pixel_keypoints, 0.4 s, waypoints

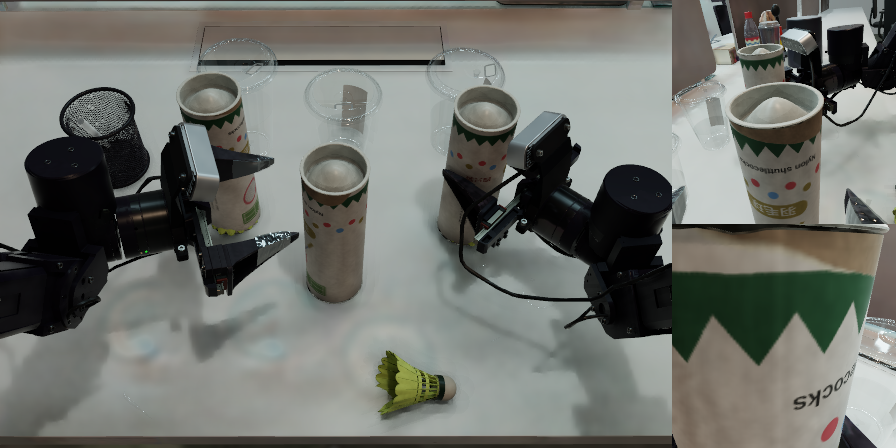R 152 -70 777, -71 -54 45, 70 -59 40, 64. L -61 -24 677, 95 -20 26, 30 82 -48, 87. Camera 702, -1 -59 -81

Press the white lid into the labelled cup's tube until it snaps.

R713461522619382541646356517 L316539580443581551426451565
